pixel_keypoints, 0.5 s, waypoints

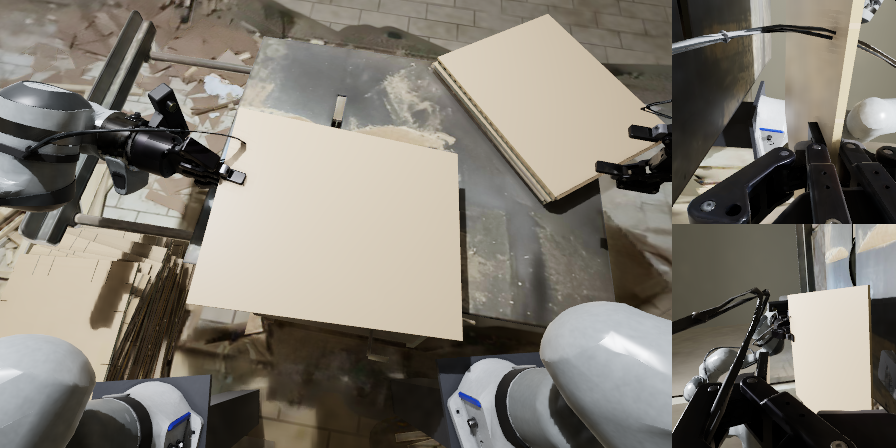R 438 -117 546, -95 -24 21, 7 47 88, 80. L -167 -76 589, 95 32 3, 15 -36 -92, 6. Camera 676, 3 -38 -92

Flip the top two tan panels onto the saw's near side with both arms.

R878421526822357564787425552 L339435588400468596400475584
